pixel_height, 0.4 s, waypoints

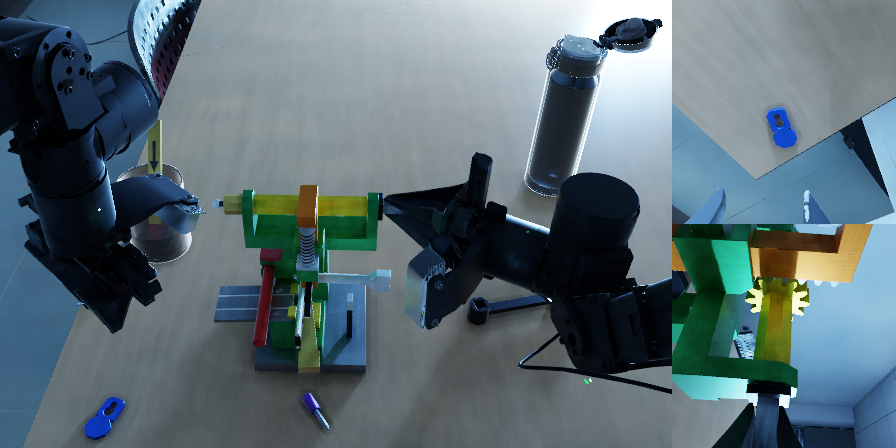R 61 433 525, -85 1 52, 0 -100 2, 10. L -210 469 425, -4 100 -1, 74 2 -68, 38. Camera 600, 0 65 76, 100 0 0

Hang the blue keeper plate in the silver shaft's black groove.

R399207167500500500490 L090362079483465511501
